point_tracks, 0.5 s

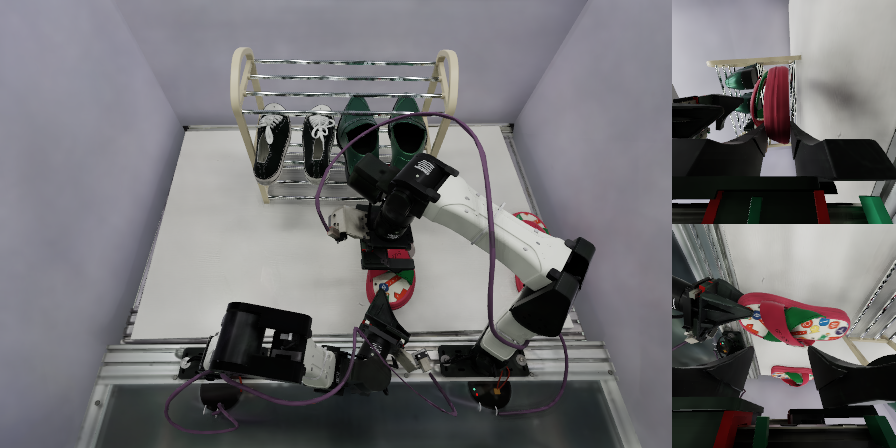R 118 56 715, -17 51 85, -6 -86 51, 88. L 105 172 765, 50 -71 51, -6 55 83, 30. Camera 855, 0 -50 -86
0: (411.3, 221.6, 0.613)
1: (394.8, 274.1, 0.687)
2: (387.8, 228.5, 0.742)
10: (357.4, 345.8, 0.705)
11: (379.9, 303.0, 0.786)
12: (383.8, 295.0, 0.744)

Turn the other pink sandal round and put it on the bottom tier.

0: (446.5, 219.8, 0.616)
1: (429.9, 266.9, 0.704)
2: (437.0, 221.6, 0.746)
10: (349.9, 337.1, 0.719)
11: (369.2, 292.8, 0.797)
12: (371.8, 286.4, 0.764)
